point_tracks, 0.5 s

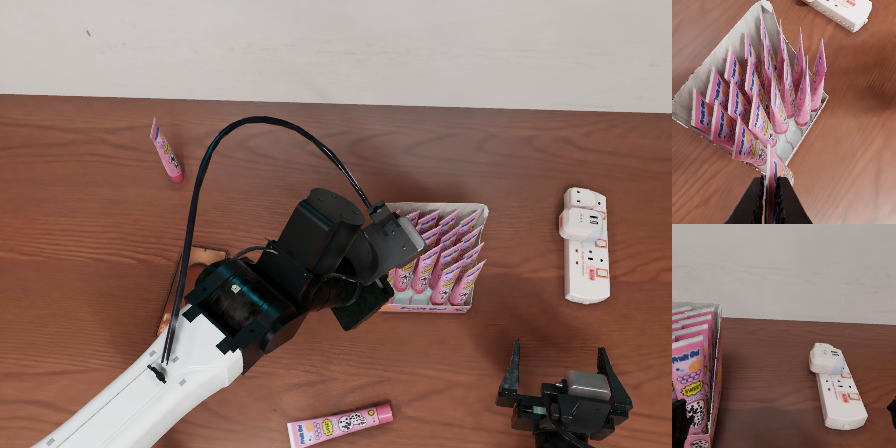R 272 161 680, 16 -86 49, 98 7 -20, 96. L 54 53 678, 59 -4 81, 51 79 -34, 5. Camera 878, 0 -44 -90
0: (561.5, 459.6, 0.621)
1: (508.7, 350.1, 0.692)
2: (608.5, 361.0, 0.668)
10: (320.3, 279.3, 0.582)
11: (385.9, 276.0, 0.674)
12: (374.9, 259.5, 0.683)

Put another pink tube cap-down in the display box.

0: (561.4, 459.6, 0.621)
1: (508.5, 350.1, 0.692)
2: (608.2, 360.9, 0.669)
10: (362.6, 265.0, 0.604)
11: (417.5, 261.0, 0.699)
12: (408.3, 248.4, 0.706)
